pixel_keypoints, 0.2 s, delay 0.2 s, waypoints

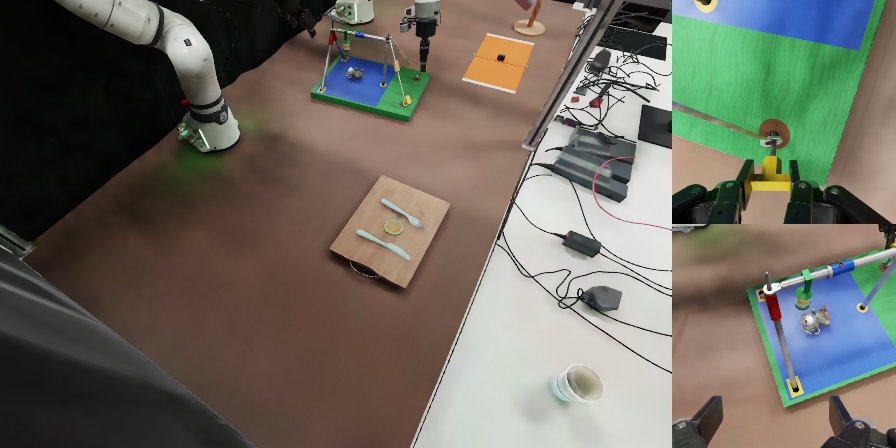R -108 -664 1155, 34 20 92, 73 56 -40, 87. L 349 -629 1351, 8 77 64, 21 -64 74, 32. Camera 845, -2 -56 -83

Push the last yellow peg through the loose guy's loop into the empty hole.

R452170500459205498479219501 L586222508584271499584272516
